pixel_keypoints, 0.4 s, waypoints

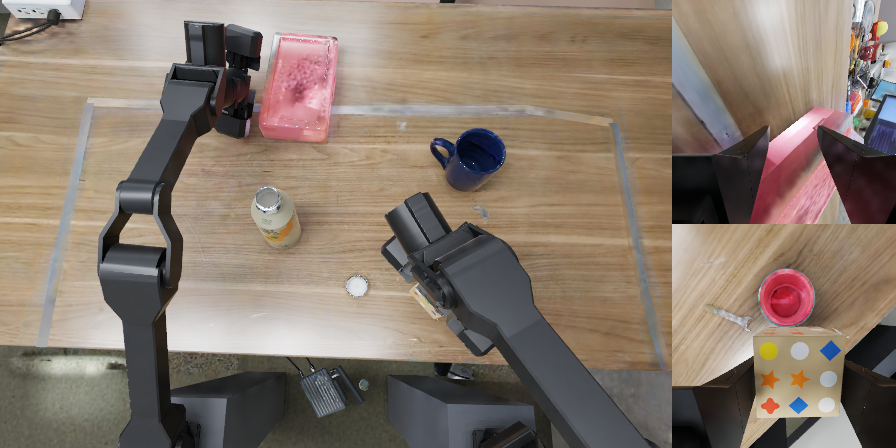R 151 97 636, 14 18 97, 65 72 -23, 53. L -157 -277 821, 23 -43 87, 24 -85 -48, 43. Camera 753, 0 -28 -96

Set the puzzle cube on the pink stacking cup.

R610589504585570502617618507 L390299500421261502416307498
